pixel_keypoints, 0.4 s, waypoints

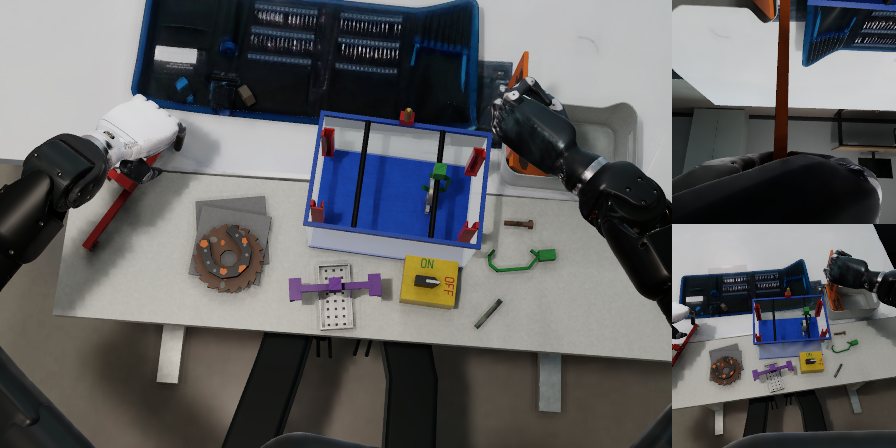R 240 -177 1076, 10 -66 74, -99 -8 6, 6, tips -33 93 166, -35 127 175, -33 94 115, -52 95 112, -70 99 108. L -238 -90 1183, 14 35 93, 56 -80 21, 33, tips 3 89 164, 5 144 178, 14 99 111, 32 102 111, 50 107 111. Camera 1279, 0 -25 -97

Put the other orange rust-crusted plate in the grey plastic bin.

R761386558756309554741307554t500499500i500501500 L301346500344380501320430499t500500500i500499500
